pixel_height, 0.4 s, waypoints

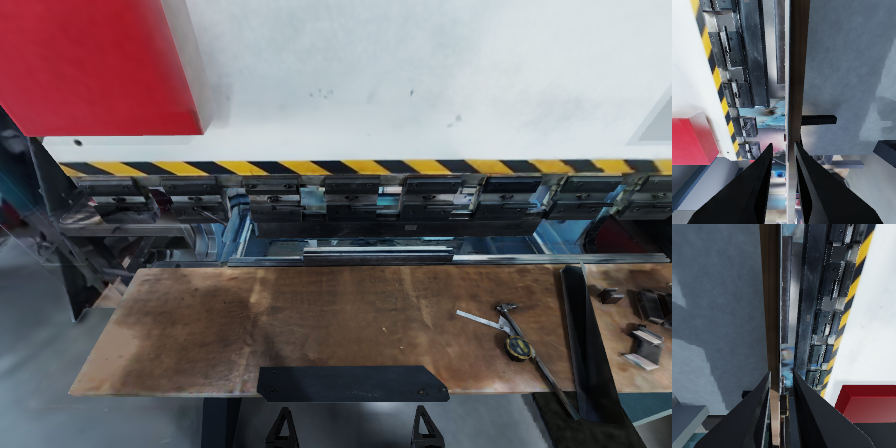R 201 827 200, 0 0 100, 0 -100 0, 26. L -122 824 196, 1 0 100, -1 100 0, 25. Base. Camera 831, 0 70 72, 100 0 0

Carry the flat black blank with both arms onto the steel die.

R419400004501500501501 L285401008501499500501 B500500500
